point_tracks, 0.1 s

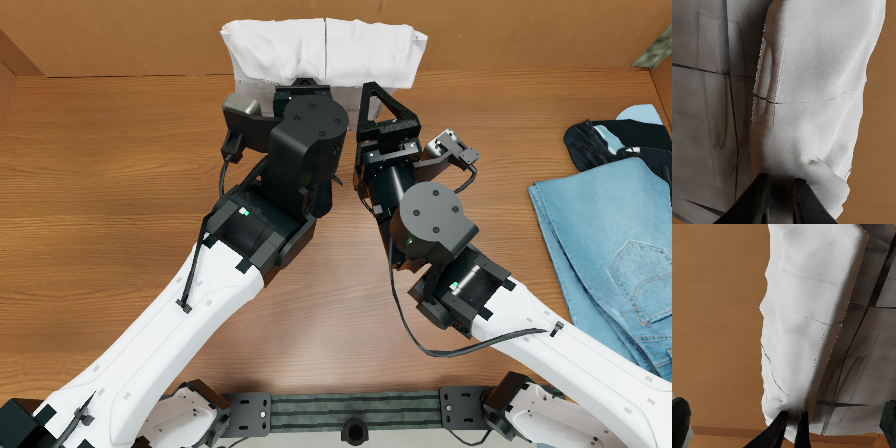R 41 -135 500, -24 -92 30, 1 31 95, 88. L -40 -179 521, -4 -83 56, 1 -56 -83, 9. Camera 801, 0 -35 -94
0: (396.5, 202.6, 0.463)
1: (372.1, 88.1, 0.449)
2: (366.0, 137.9, 0.551)
10: (305.2, 154.2, 0.454)
11: (304.8, 77.1, 0.509)
12: (306.0, 95.8, 0.533)

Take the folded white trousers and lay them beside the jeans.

10: (304.5, 154.4, 0.454)
11: (304.8, 80.5, 0.513)
12: (305.6, 93.5, 0.530)
